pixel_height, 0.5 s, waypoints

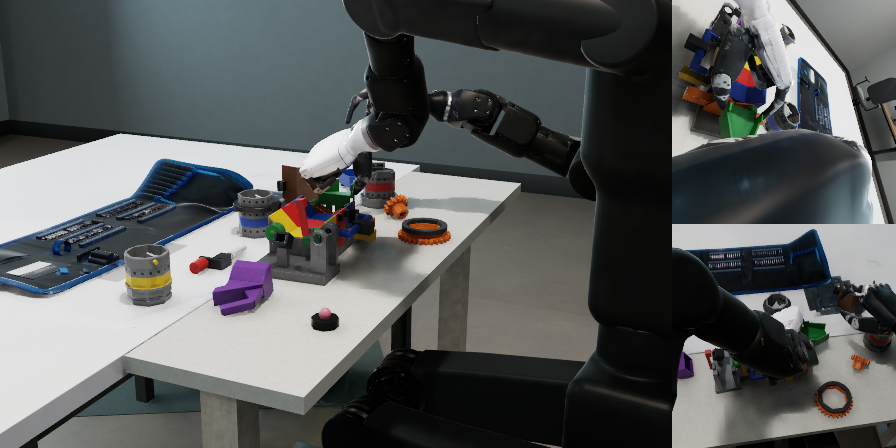R 31 298 1472, -73 46 -51, -64 -72 27, 23, tips -33 89 167, -36 135 178, -33 94 115, -52 95 113, -70 99 108. L 2 386 1408, 9 82 56, -95 -9 28, 57, tips 3 81 166, 5 156 179, 14 99 111, 32 102 111, 50 107 111. Camera 466, 0 30 95, 100 0 0

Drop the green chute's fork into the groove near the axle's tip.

R355128168500500500505t500500500i500500500 L338196066500500501455t500500500
